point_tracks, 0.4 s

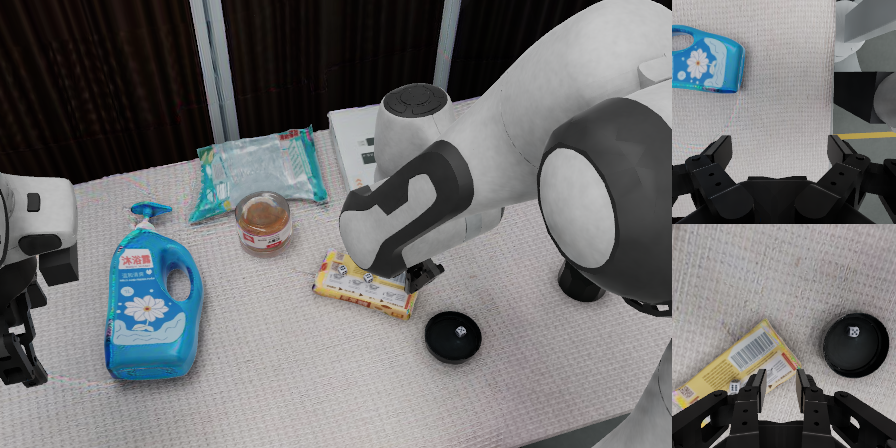R 97 72 1055, 4 63 78, 55 64 -54, 28. L -300 115 744, 2 65 76, 25 74 -63, 85. Camera 949, 0 -62 -78
0: (407.9, 221.2, 0.962)
1: (394.7, 263.3, 1.068)
2: (415.0, 286.1, 1.043)
10: (-9.7, 266.5, 0.652)
11: (35.3, 384.7, 0.711)
12: (35.4, 296.9, 0.777)

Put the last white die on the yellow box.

0: (399.8, 268.0, 0.924)
1: (417.6, 283.3, 1.038)
2: (438.3, 308.4, 1.013)
